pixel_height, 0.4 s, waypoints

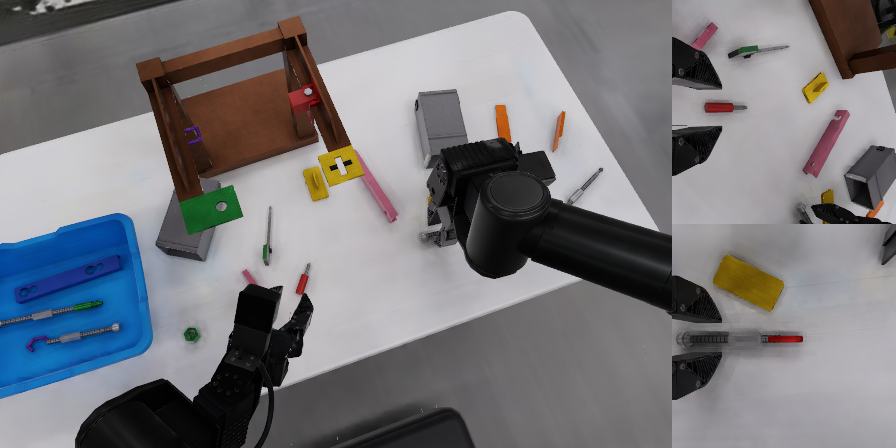R 182 793 286, 0 100 0, 23 0 -97, 27. L -71 737 150, 22 71 67, 95 0 -31, 33. Camera 817, 0 94 35, 100 0 0

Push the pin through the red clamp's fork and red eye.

R438232016499500500473 L290300081500500500500
